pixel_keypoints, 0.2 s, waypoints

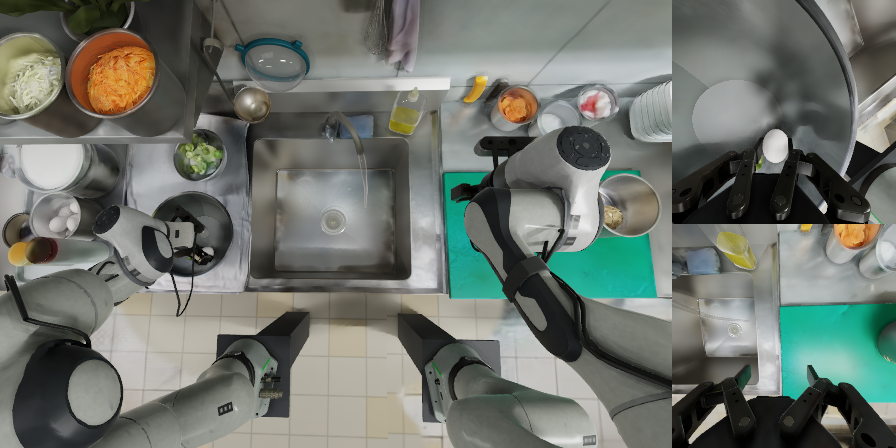R 339 -59 775, 4 12 99, 100 1 -4, 88. L -406 94 995, 22 30 93, 76 54 -36, 41. Camera 1018, -5 -12 -99

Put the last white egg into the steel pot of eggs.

R662446500619463500661464500 L338529478370550483362538477
